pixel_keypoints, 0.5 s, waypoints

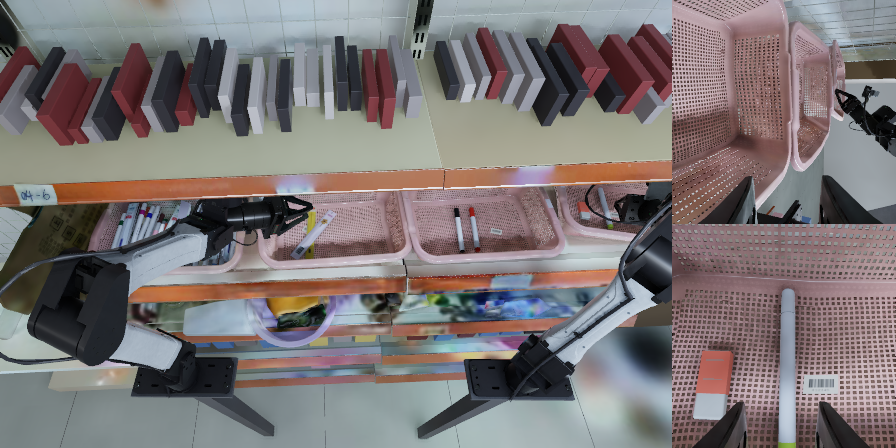R 709 -46 954, 8 -22 97, 99 11 -6, 33. L -70 -29 853, 87 -11 48, 36 -53 -77, 31. Camera 867, -1 -55 -84

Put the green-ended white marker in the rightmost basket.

R827484484779465486805470484 L415488497473470496464491502
